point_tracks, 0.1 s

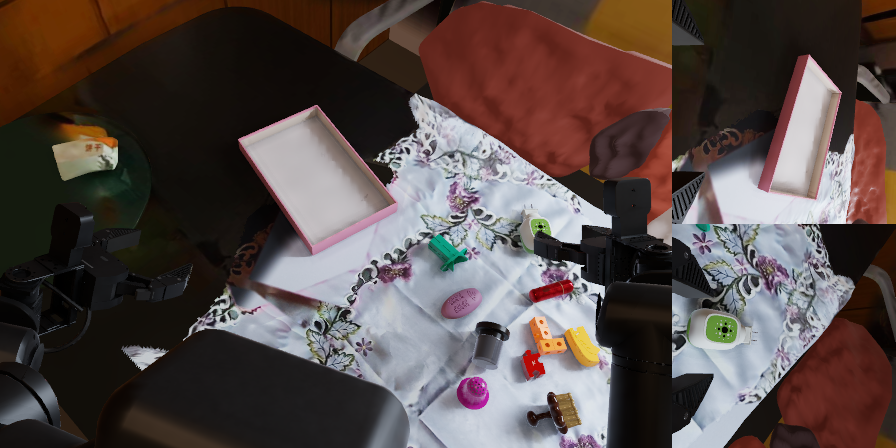R 374 20 933, -11 -20 97, 99 -12 8, 72. L -264 43 902, 48 -21 85, 82 46 -34, 108. Camera 876, 0 -55 -83
0: (603.0, 254.3, 0.817)
1: (535.1, 239.4, 0.930)
2: (588.5, 232.4, 0.937)
10: (109.9, 271.9, 0.800)
11: (200.7, 270.2, 0.880)
12: (143.2, 232.4, 0.924)

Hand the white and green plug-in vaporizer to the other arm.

0: (600.2, 251.0, 0.820)
1: (533.2, 236.4, 0.933)
2: (586.0, 229.4, 0.940)
